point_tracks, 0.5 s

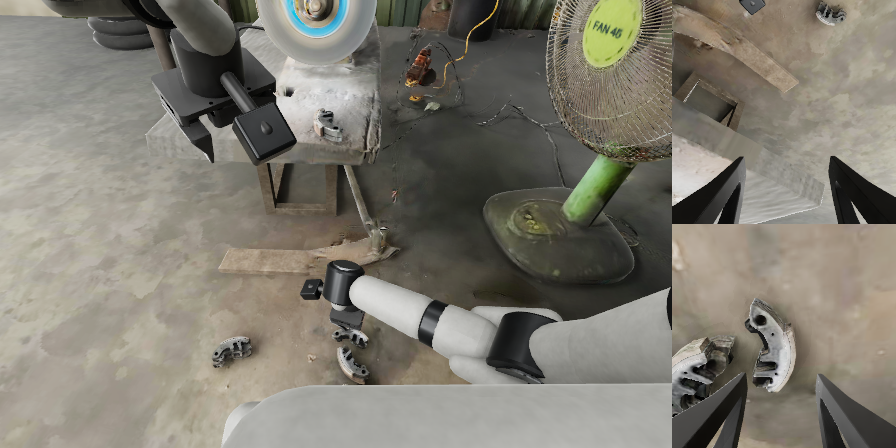R 32 223 766, 1 69 72, 31 -69 66, 44. L -129 -97 401, -12 50 86, -77 50 -40, 52. Base. Camera 775, 0 -69 -72
0: (351.4, 292.4, 0.679)
1: (346.0, 333.3, 0.745)
2: (353.8, 309.0, 0.787)
10: (209.0, 49.4, 0.298)
11: (201.6, 156.1, 0.387)
12: (255.5, 132.1, 0.416)
base: (0.000, 0.000, 0.000)

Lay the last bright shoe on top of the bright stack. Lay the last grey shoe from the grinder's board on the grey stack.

0: (351.4, 292.7, 0.680)
1: (345.9, 333.8, 0.744)
2: (353.9, 309.0, 0.787)
10: (292.3, 6.1, 0.370)
11: (267.9, 97.1, 0.467)
12: (317.2, 88.6, 0.486)
